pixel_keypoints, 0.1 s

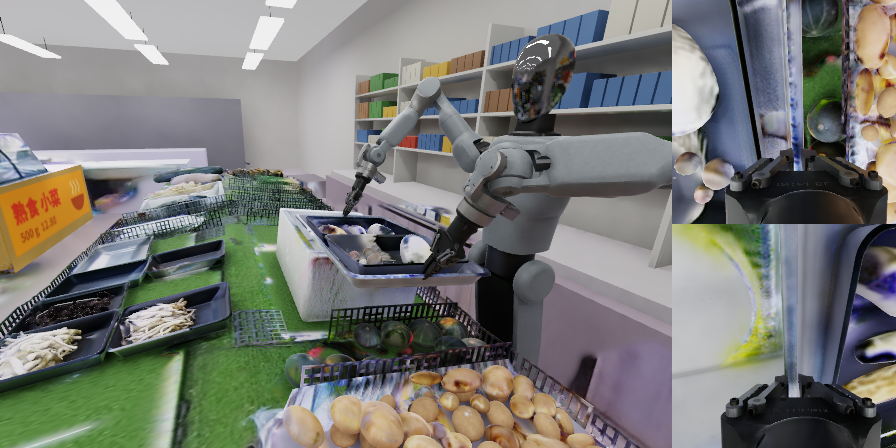R 33 -29 1290, -43 88 -19, 34 -3 -94, 12. L 215 124 768, -41 77 49, 18 59 -79, 10. Camera 593, 0 -96 -29

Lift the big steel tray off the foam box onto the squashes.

R523453480510493474512492482 L625529466597591472593581463
